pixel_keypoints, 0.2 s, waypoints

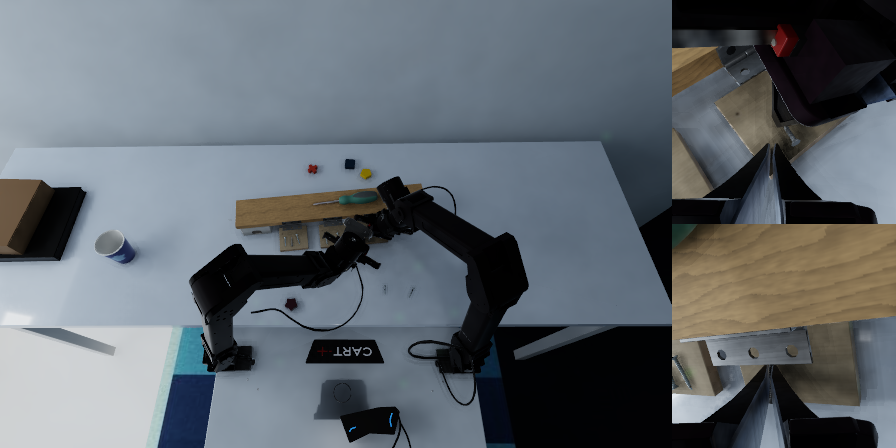R 99 26 1021, -37 29 88, 92 25 31, 3. L 73 47 1016, 45 -31 84, 83 49 -26, 3. Camera 933, -1 -49 -87

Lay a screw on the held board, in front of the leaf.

R556494500529511499540515501 L508549500528527501523523499
